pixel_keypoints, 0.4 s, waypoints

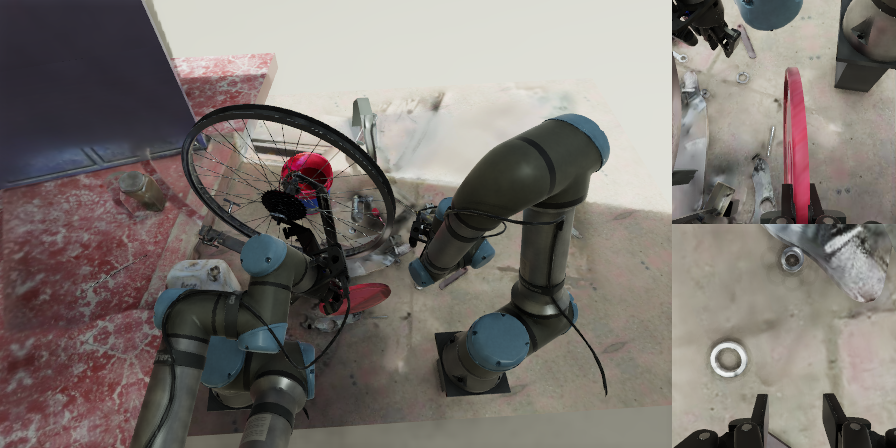R 318 125 1287, 2 52 85, 29 -82 49, 40. L 13 164 907, 48 37 80, 22 83 -51, 10. Camera 1245, -2 -52 -85

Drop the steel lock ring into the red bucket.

R589556496586597491586563501 L479585500507609503504598497
